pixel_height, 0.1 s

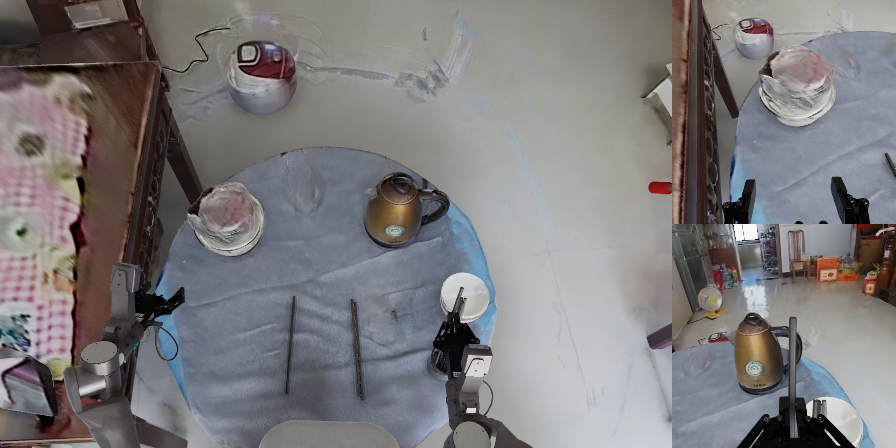R 248 1069 338, 3 17 98, 100 8 -4, 6. L -374 1093 408, 17 59 79, 98 -3 -19, 70. Camera 1358, 0 89 46, 100 0 0

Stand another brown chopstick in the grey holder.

R463319291504503500494
